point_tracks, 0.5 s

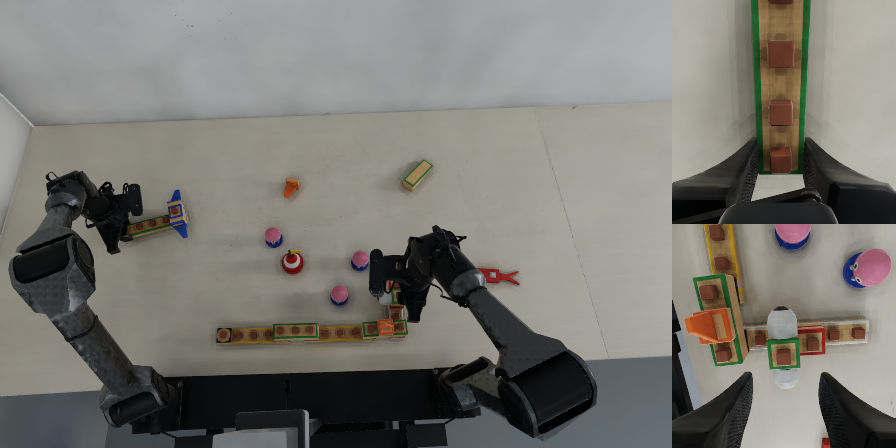R 143 132 901, -6 41 91, 7 -91 41, 49. L -509 16 1064, 4 39 92, 27 88 -38, 31. Camera 1013, 1 -40 -92
0: (419.1, 270.1, 0.791)
1: (405.3, 304.9, 0.887)
2: (405.6, 272.1, 0.915)
10: (99.3, 210.2, 0.953)
11: (127.0, 240.2, 1.054)
12: (125.1, 221.5, 1.074)

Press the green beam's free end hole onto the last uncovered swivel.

0: (433.5, 256.3, 0.812)
1: (409.0, 289.5, 0.908)
2: (426.7, 264.0, 0.934)
10: (144.9, 212.9, 0.897)
11: (169.1, 237.9, 1.004)
12: (165.1, 231.4, 1.011)
